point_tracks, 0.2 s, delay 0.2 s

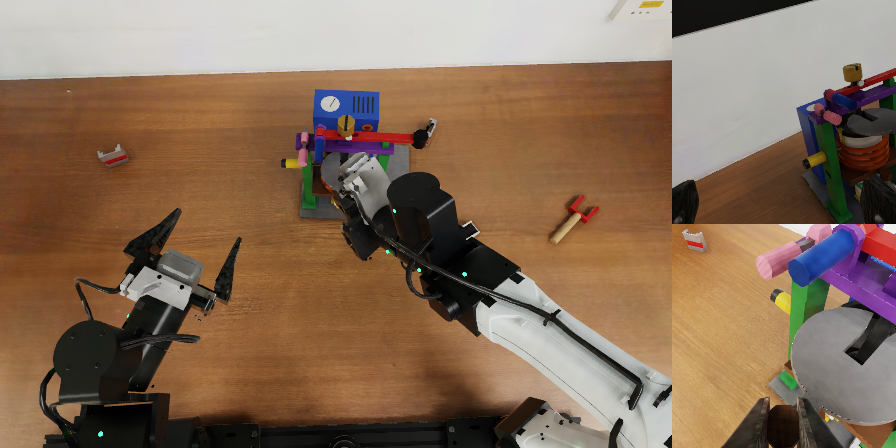R 11 -37 640, -59 -41 70, 74 -63 26, 15. L -165 11 544, 38 -85 36, 89 44 9, 82. Camera 787, 1 -37 -93
0: (399.6, 233.2, 0.556)
1: (335.1, 206.4, 0.636)
2: (352.3, 192.1, 0.644)
10: (155.0, 321.3, 0.502)
11: (242.6, 250.0, 0.549)
12: (167.7, 214.7, 0.540)

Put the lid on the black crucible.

0: (399.2, 219.5, 0.565)
1: (339.3, 192.1, 0.646)
2: (349.0, 184.0, 0.651)
10: (155.3, 321.2, 0.502)
11: (242.8, 249.8, 0.549)
12: (167.6, 214.5, 0.540)
